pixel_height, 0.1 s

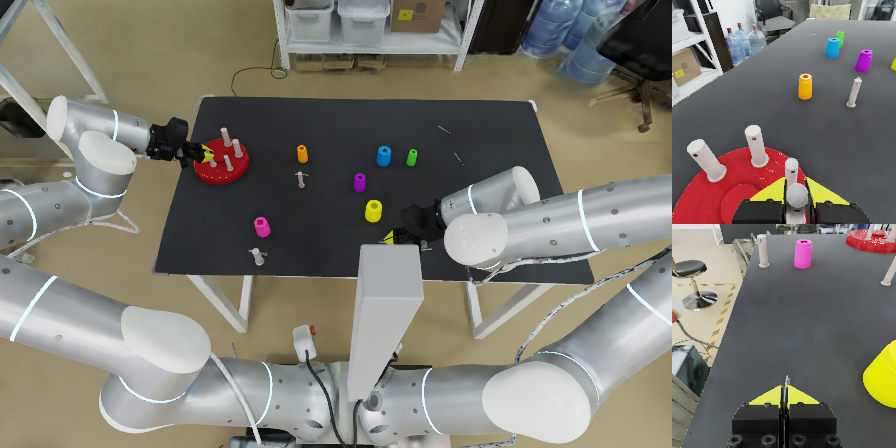R 136 918 477, -71 71 3, 4 1 100, 2. L -380 851 725, 66 69 30, 37 4 -93, 13. Camera 969, -1 87 50, 100 1 0

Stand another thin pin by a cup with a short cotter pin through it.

R391237055501499500498 L221161113499505499487
